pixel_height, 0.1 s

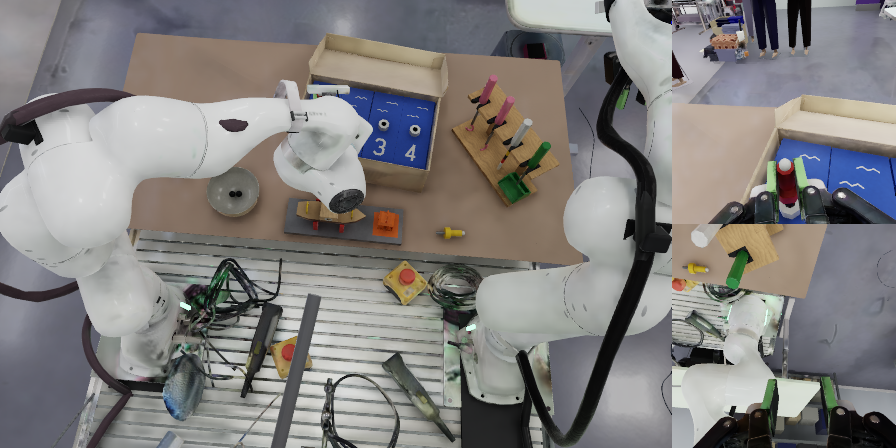R 541 771 554, 8 87 -48, 98 2 20, 41. L -20 992 704, -16 37 91, 98 0 17, 14. Camera 1162, 1 93 37, 100 -1 0

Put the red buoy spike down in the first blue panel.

R631099392500500500499 L321101163501500500486
